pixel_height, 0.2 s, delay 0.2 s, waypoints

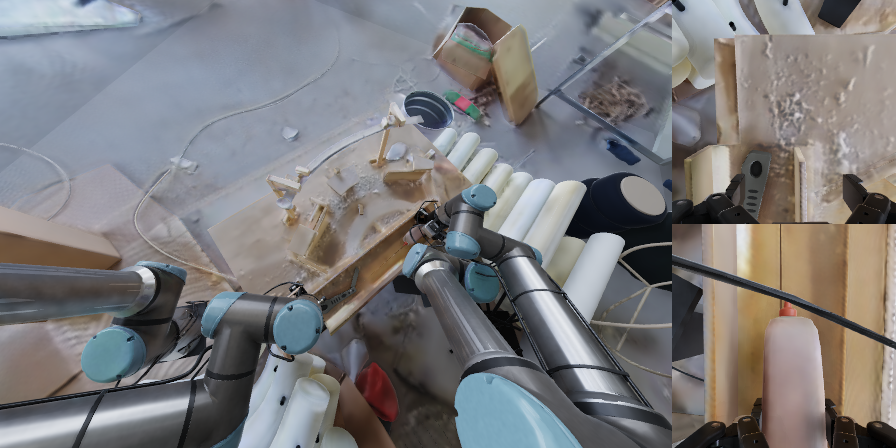R 420 722 218, 1 100 0, -61 0 79, 52. L -25 644 -57, 1 100 3, -59 -2 80, 88. Camera 765, 8 95 31, 100 -9 0

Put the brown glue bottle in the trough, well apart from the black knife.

R420230038500500500460 L310303120500499500499
